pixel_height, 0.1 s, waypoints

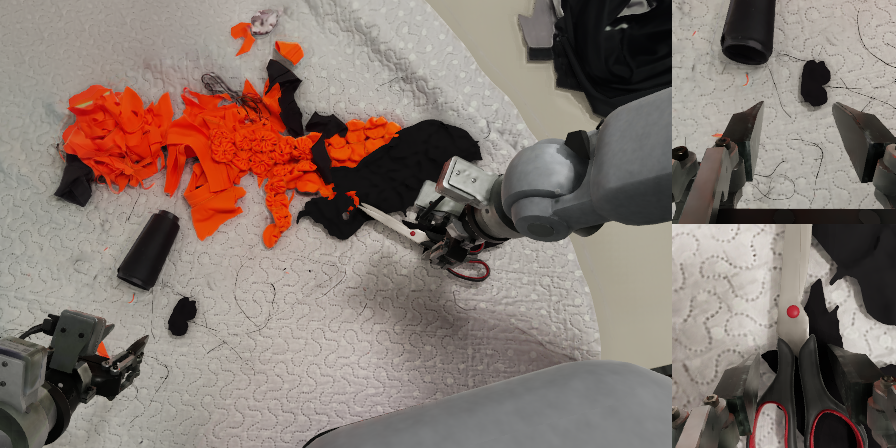R 141 870 265, -27 96 9, 35 0 94, 48. L -266 781 115, 16 84 52, 96 0 -28, 47. Camera 897, 0 95 32, 100 0 0

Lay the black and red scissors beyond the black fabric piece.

R430242026500500499501 L127335116500500500501
